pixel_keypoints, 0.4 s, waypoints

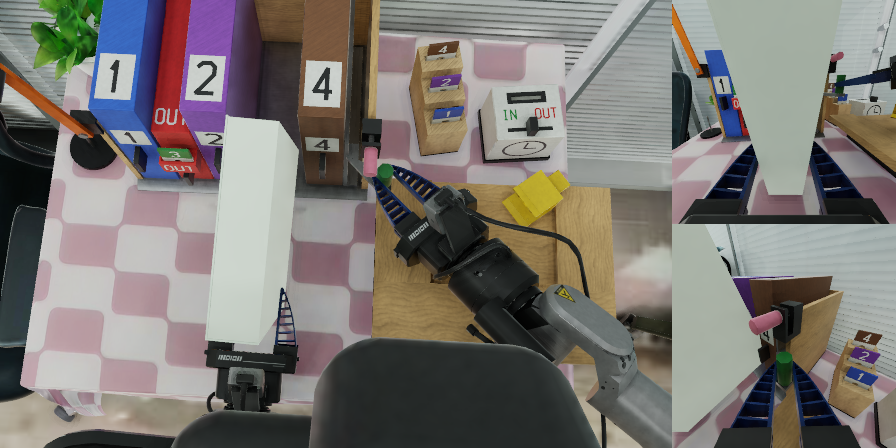R 67 -60 973, -63 -67 38, 77 -62 16, 20. L -105 98 1003, 9 -98 15, 100 9 -2, 56. Camera 1106, 0 -25 -97

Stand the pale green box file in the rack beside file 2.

R614524500545441501560422499 L424645495453519516409516515
